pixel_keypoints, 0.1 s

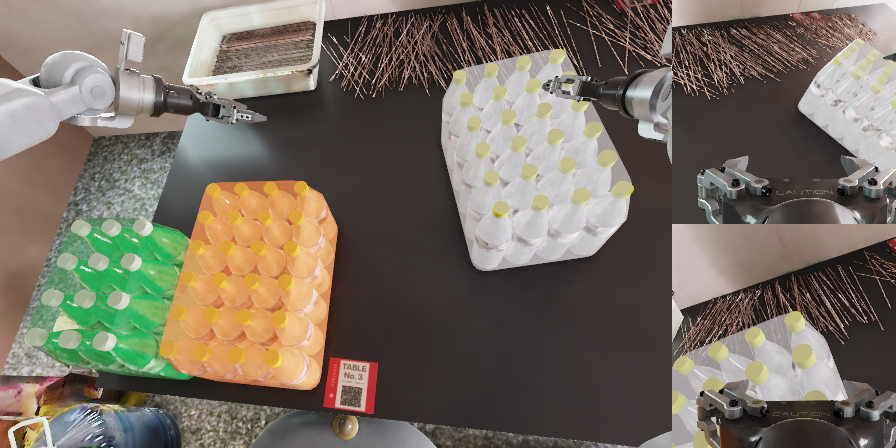R 437 -251 751, -4 -34 94, 99 14 10, 101. L -156 -217 780, 81 -1 58, 53 42 -73, 101. Camera 858, -21 -45 -87

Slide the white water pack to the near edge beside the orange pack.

R752307515679299509735313517 L358320500434345497409324502
